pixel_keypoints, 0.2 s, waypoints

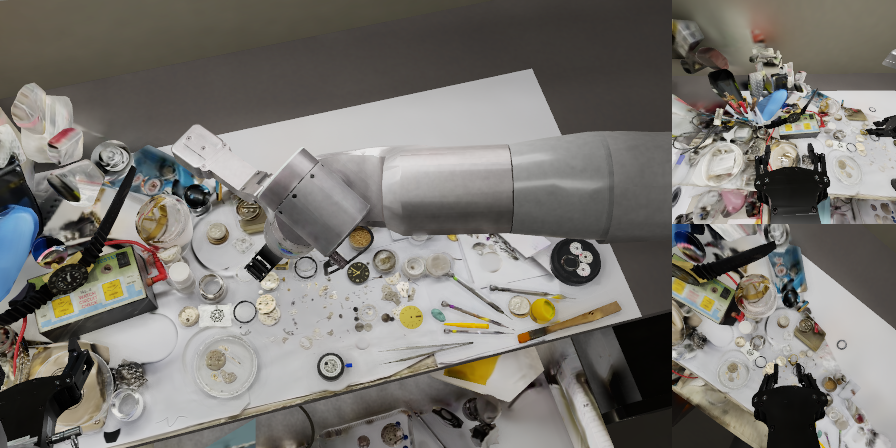R -80 36 830, -25 21 95, 62 -72 32, 33. L -303 143 688, -27 -47 84, 95 -28 15, 70. Camera 847, 0 -40 -92

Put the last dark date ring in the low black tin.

R479432532446495529477449529 L189842500247690500157731500
